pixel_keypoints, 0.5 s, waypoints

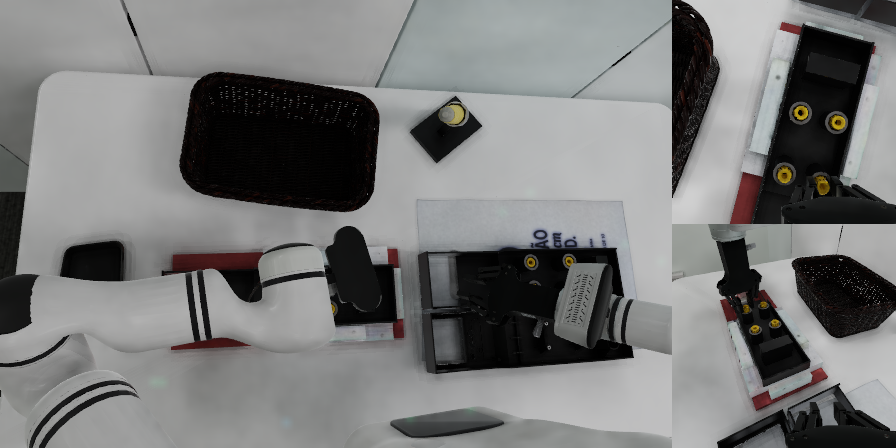R 201 96 782, -75 -11 65, 36 -90 25, 15. L -80 127 765, -14 22 97, 29 94 -17, 15. Camera 858, 14 -22 -97

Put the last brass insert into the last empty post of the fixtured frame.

R711619500628612499634576501 L450620501451652499442604502
